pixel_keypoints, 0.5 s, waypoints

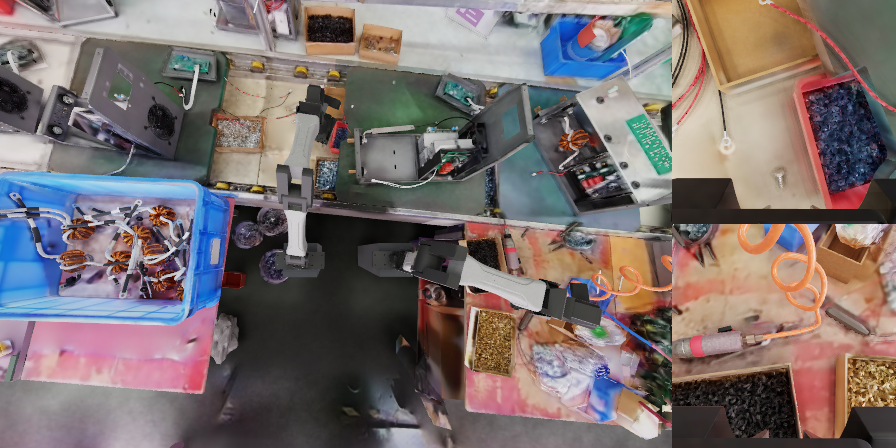R 564 218 691, 57 16 80, -4 99 -16, 30. L -57 -338 883, 22 -18 96, 89 44 -12, 33. Camera 898, 4 -12 -99

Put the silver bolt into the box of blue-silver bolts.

R677607483674590482676610484 L478369516493382514480373513
